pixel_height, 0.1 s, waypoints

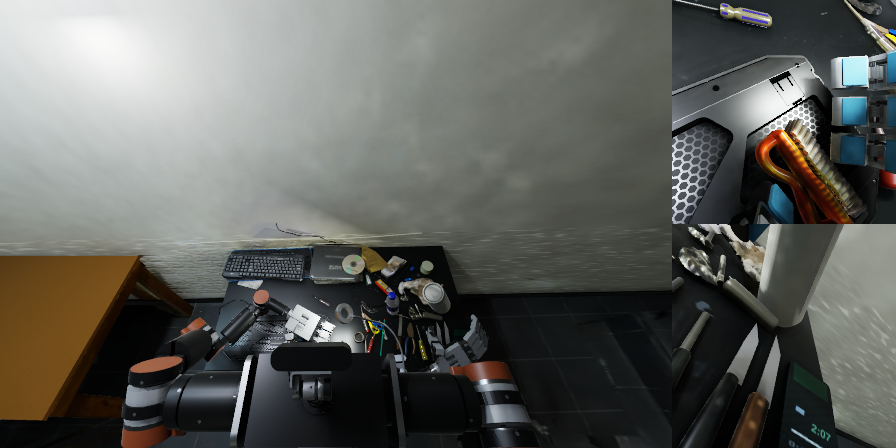R 430 1143 331, 3 64 77, -100 0 4, 141, tips -102 -34 149, -164 -200 127, -135 -219 125, -105 -237 123. L -149 1208 328, 6 96 26, 100 -6 2, 47, tips -100 62 138, -103 122 138, -77 138 137, -48 149 131. Camera 1253, -2 78 63, 100 3 0

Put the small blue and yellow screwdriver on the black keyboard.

R445330110500500500501t500500500m500500500r500500500 L311335049500500500521t499496502i491514504m492514504r493514505
